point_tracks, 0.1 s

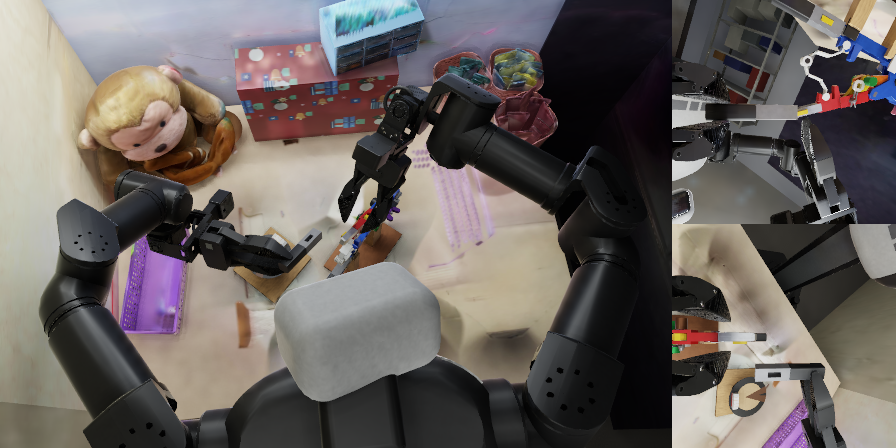R 36 -2 1061, -34 76 55, -82 -53 22, 35. L -90 69 1028, 95 20 -25, -4 -71 -70, 20. Camera 1266, -2 -35 -93
0: (379.7, 171.7, 0.995)
1: (367.2, 230.8, 1.055)
2: (343.4, 215.6, 1.067)
10: (228.3, 247.5, 1.058)
11: (285.8, 254.0, 1.014)
12: (287.9, 268.4, 1.042)

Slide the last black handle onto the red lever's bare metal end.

0: (379.8, 171.7, 0.995)
1: (367.1, 230.8, 1.055)
2: (343.5, 215.7, 1.066)
10: (230.6, 257.3, 1.066)
11: (286.8, 258.7, 1.020)
12: (289.1, 266.7, 1.032)
